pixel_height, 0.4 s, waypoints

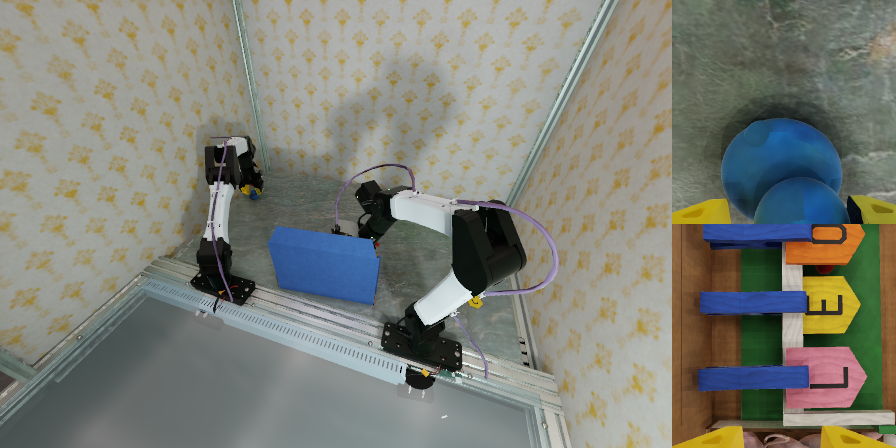R 43 575 553, -46 89 9, 22 2 98, 28. L -380 676 1047, 0 100 4, 100 0 -6, 41. Camera 710, 0 64 77, 100 0 0

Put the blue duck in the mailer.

R351255134500500500499 L253192033500500500489
